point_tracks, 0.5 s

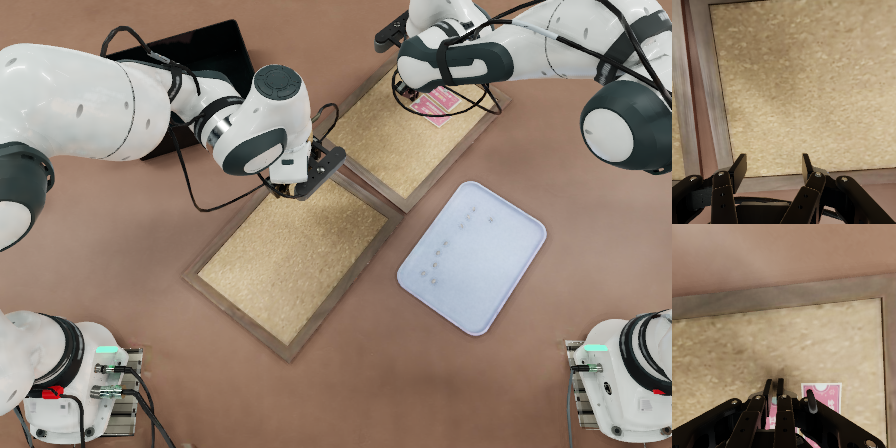R 184 -308 1193, 1 33 95, 73 -64 22, 10. L -84 -89 1068, 1 35 94, -68 69 -25, 65. Camera 1038, -1 -34 -94
0: (420.9, 62.5, 1.079)
1: (408.7, 98.1, 1.189)
2: (417.6, 90.6, 1.196)
10: (291.5, 155.3, 0.955)
11: (282.7, 195.6, 1.057)
12: (310.4, 168.7, 1.079)

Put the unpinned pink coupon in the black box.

0: (427.5, 67.8, 1.073)
1: (415.2, 103.6, 1.182)
2: (424.0, 96.1, 1.189)
10: (291.6, 155.2, 0.955)
11: (282.6, 195.6, 1.057)
12: (310.5, 168.7, 1.078)
